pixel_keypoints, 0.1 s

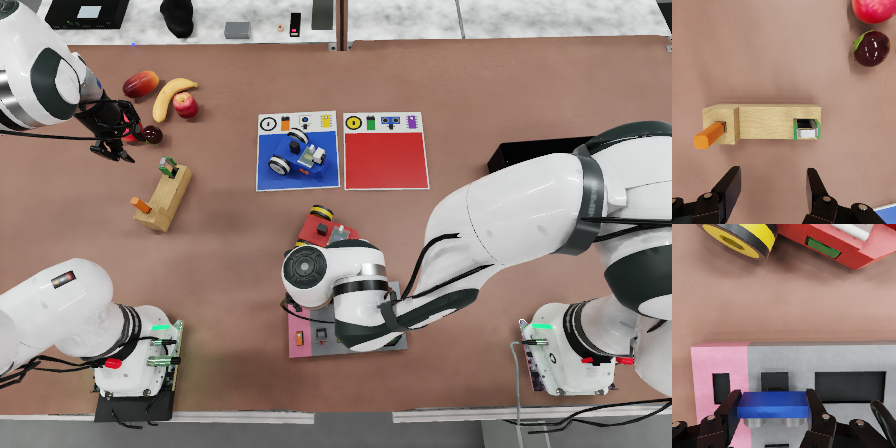R -43 194 862, 2 35 94, 100 -8 1, 57. L -487 -182 830, 2 36 93, 25 -91 34, 57. Camera 936, -2 -36 -93

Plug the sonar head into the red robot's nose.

R479601473476615477491613477 L268340500308367501292410498
